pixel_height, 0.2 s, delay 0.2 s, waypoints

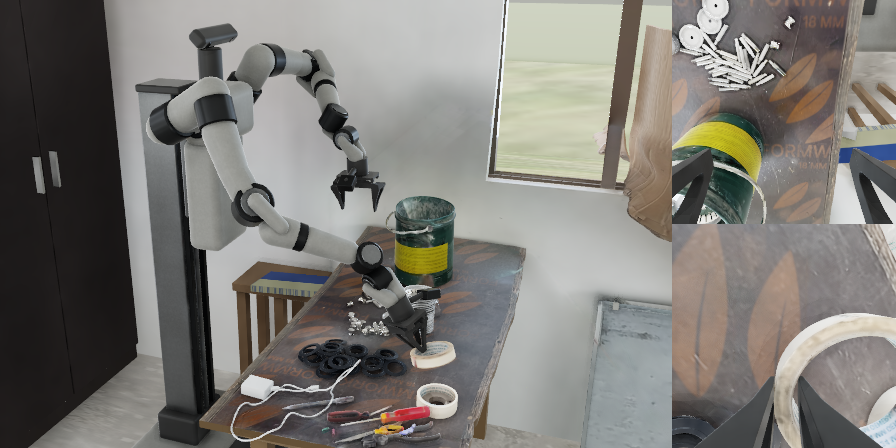R 196 873 1554, 46 89 -4, 51 -31 -80, 14. L 62 654 1932, 4 100 -1, -94 5 35, 89. Camera 924, 0 34 94, 100 0 0

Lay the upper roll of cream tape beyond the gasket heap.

R421350034499500500486
